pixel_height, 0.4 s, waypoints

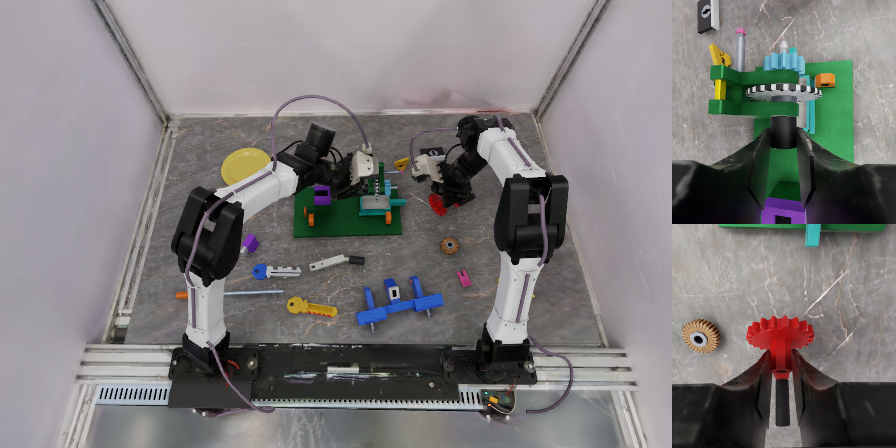R 249 894 555, -43 90 -6, -5 4 100, 19. L 34 849 568, 81 57 15, 3 21 -98, 24. Camera 962, -3 88 48, 100 3 0

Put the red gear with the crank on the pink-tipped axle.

R430187088519488547481 L361188112501501499490
